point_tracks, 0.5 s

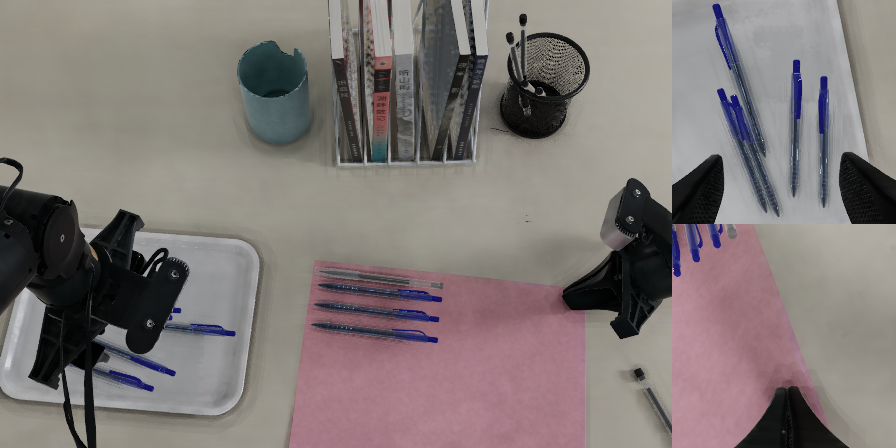R 259 76 876, -67 34 66, 42 -56 72, 0. L -213 92 783, 5 40 92, -38 86 -35, 63. Camera 853, -2 -40 -92
0: (684.8, 260.4, 0.797)
1: (576.1, 301.0, 0.869)
2: (580.0, 289.4, 0.883)
10: (69.5, 278.0, 0.673)
11: (92.4, 359.9, 0.769)
12: (133.2, 281.9, 0.798)

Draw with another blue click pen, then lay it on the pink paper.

0: (684.1, 261.7, 0.801)
1: (576.7, 302.6, 0.874)
2: (580.7, 291.1, 0.888)
10: (47.9, 280.7, 0.666)
11: (68.9, 364.1, 0.761)
12: (112.2, 285.4, 0.792)
